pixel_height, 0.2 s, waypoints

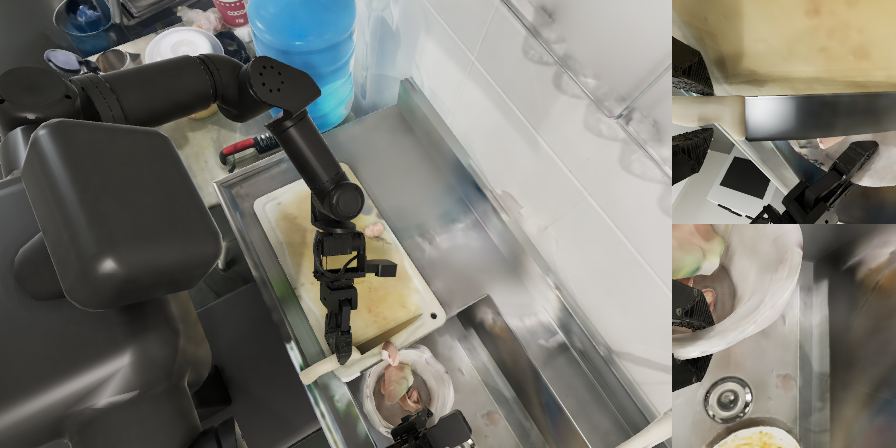R 215 1019 -57, 44 87 23, 46 -1 -89, 9. L 4 915 68, -1 54 -84, 35 -79 -51, 32. Camera 1080, 0 93 38, 100 0 0

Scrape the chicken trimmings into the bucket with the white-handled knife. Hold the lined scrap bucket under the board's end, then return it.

R432420060500500500491 L345374165500500500468
